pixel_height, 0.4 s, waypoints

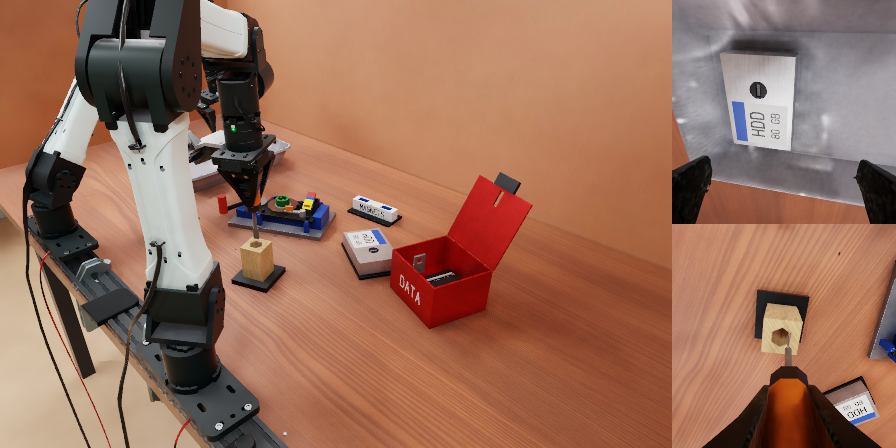R -138 360 722, 2 100 4, 28 -5 96, 24. L -274 398 1221, 7 99 15, -70 16 -69, 86. Camera 521, 0 50 87, 100 0 0

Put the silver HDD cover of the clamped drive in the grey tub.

R250197161500500500476 L229122123500501500501
